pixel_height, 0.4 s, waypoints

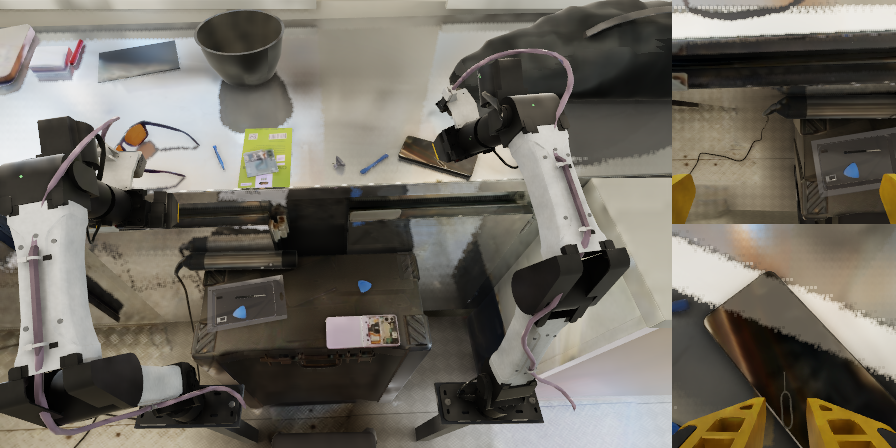R 234 556 572, -26 80 55, 90 -1 44, 20. L -353 554 395, -3 89 45, 100 1 3, 94. Camera 859, 0 83 56, 100 -1 0

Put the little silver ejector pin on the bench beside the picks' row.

R444159274487493494501 L140214304
